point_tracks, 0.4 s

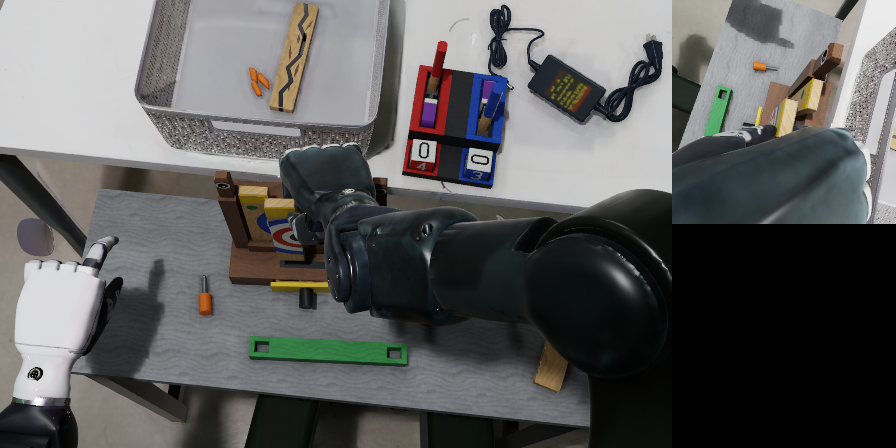R -49 -18 793, -49 30 82, -19 -95 23, 12, tips -29 91 165, -31 130 174, -32 98 117, -51 101 113, -69 103 108. L -251 43 840, 18 -43 88, 4 -90 -44, 44, tips -12 91 170, -14 151 180, 0 104 118, 20 108 119, 38 109 119. Camera 875, 0 -36 -93
0: (346.7, 166.9, 0.695)
1: (292.5, 221.5, 0.789)
2: (287.2, 192.9, 0.796)
3: (-0.029, 0.091, 0.165)
4: (-0.031, 0.130, 0.174)
5: (-0.032, 0.098, 0.117)
6: (-0.051, 0.101, 0.113)
7: (-0.069, 0.103, 0.108)
10: (61.0, 319.9, 0.734)
11: (112.1, 237.2, 0.826)
12: (117.3, 286.6, 0.854)
13: (-0.012, 0.091, 0.170)
14: (-0.014, 0.151, 0.180)
15: (0.000, 0.104, 0.118)
16: (0.020, 0.108, 0.119)
17: (0.038, 0.109, 0.119)

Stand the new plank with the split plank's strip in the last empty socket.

0: (350.3, 162.7, 0.696)
1: (292.7, 208.8, 0.792)
2: (289.5, 191.0, 0.796)
3: (-0.029, 0.090, 0.166)
4: (-0.031, 0.130, 0.175)
10: (60.0, 320.3, 0.734)
11: (110.0, 234.6, 0.824)
12: (116.3, 288.6, 0.855)
